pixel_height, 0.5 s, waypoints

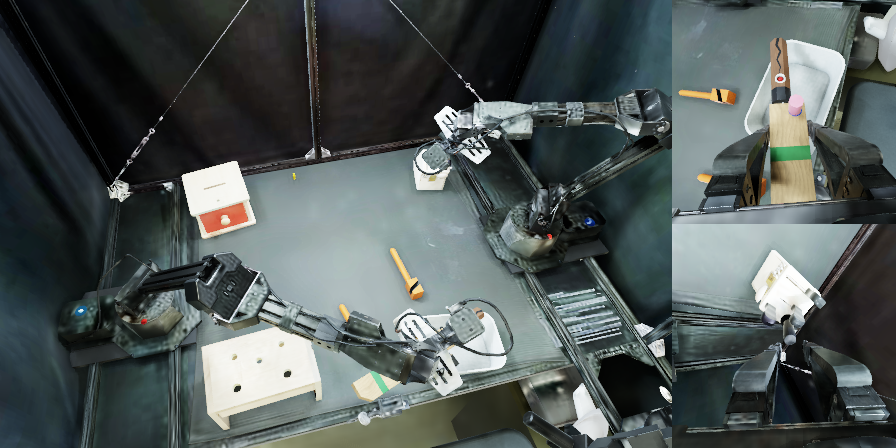R 293 717 807, 0 85 53, -64 -41 65, 23. L 192 789 310, 47 76 45, 52 17 -84, 42. Camera 905, -1 79 61, 100 1 0

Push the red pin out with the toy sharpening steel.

R449150161499501500501 L436344116500500500483
